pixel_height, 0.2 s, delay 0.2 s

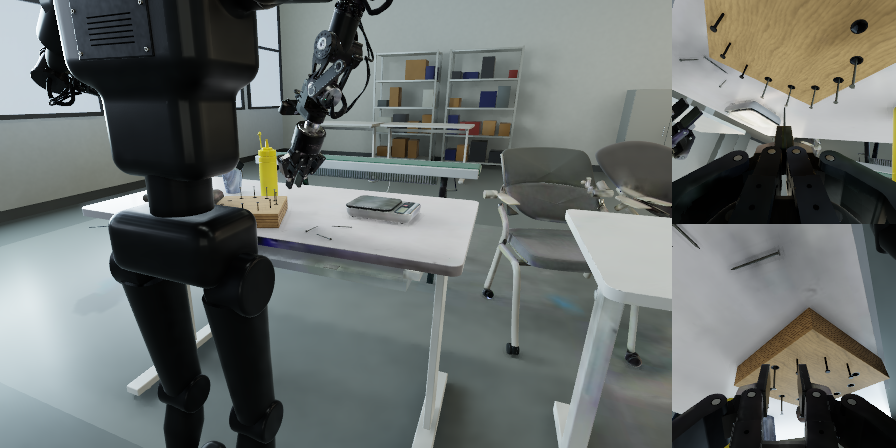R -111 211 996, -32 87 37, -77 -1 -64, 25. L -284 185 1115, 76 64 13, -39 28 88, 2. Camera 339, 0 31 95, 100 0 0

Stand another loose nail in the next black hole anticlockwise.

R316210069463502468501 L225180107528523516498
